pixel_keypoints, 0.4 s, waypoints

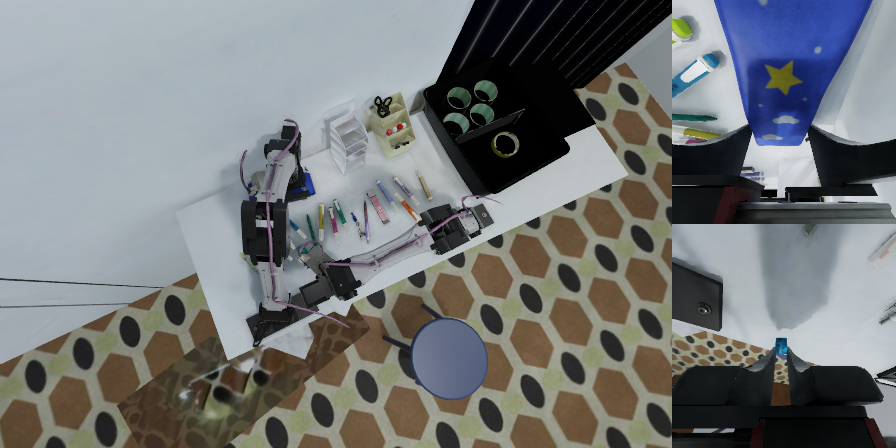R 22 186 962, -10 14 99, 63 -76 17, 16. L -120 -124 1057, -13 28 95, -32 -92 23, 86. Camera 1023, 1 -22 -98

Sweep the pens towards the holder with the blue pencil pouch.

R513597500505598501509589499 L464419500461430496466457504
